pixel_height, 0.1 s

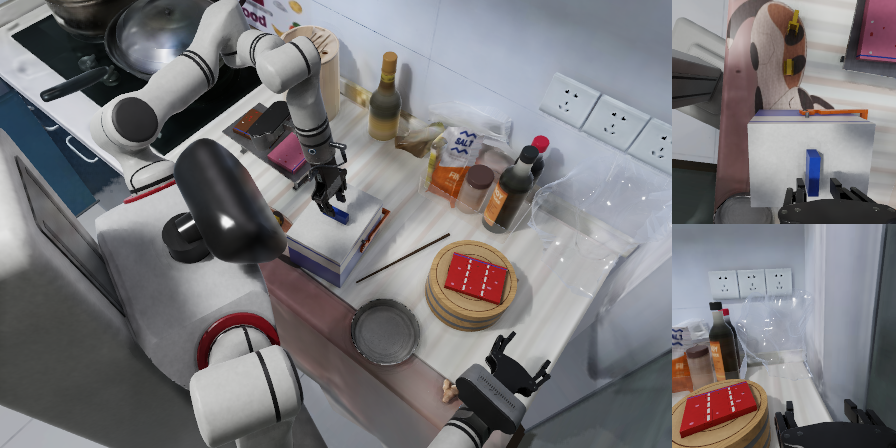R 325 844 269, 67 27 69, 71 3 -70, 63. L -5 810 562, 18 98 -11, 52 0 85, 34. Camera 978, 0 84 54, 100 0 0

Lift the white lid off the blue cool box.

L336206159500500500499
